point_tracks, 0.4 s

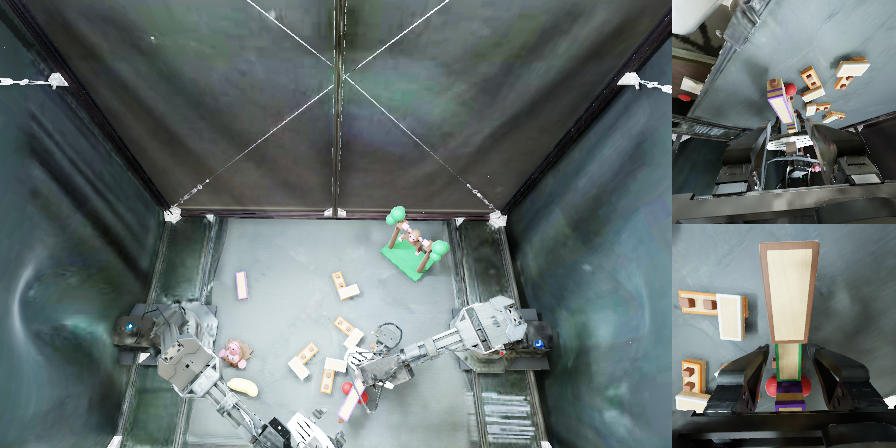R 102 415 1128, 11 25 96, 85 48 -22, 51. L -9 493 955, 30 5 95, -73 -64 26, 46. Camera 1241, 2 -45 -89
0: (369.3, 369.5, 1.012)
1: (360.1, 358.1, 1.136)
2: (381.0, 371.5, 1.120)
10: (315.4, 445.7, 0.841)
11: (323.0, 411.3, 0.963)
12: (342.0, 431.6, 0.946)

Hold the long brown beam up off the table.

0: (369.4, 369.3, 1.013)
1: (367.6, 362.7, 1.131)
2: (373.5, 366.5, 1.126)
10: (315.4, 445.7, 0.841)
11: (322.2, 410.5, 0.964)
12: (342.8, 432.5, 0.946)
